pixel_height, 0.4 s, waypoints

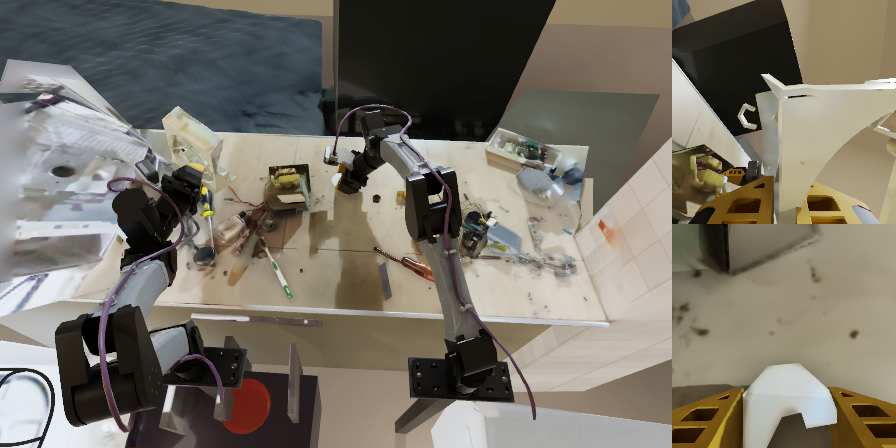R 19 863 711, -61 79 10, 9 -5 99, 39. L -282 631 546, 33 1 94, 28 -96 -9, 5. Camera 877, 1 84 55, 100 -1 0

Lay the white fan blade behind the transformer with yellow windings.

R344175056498500498497 L198171246500500500495
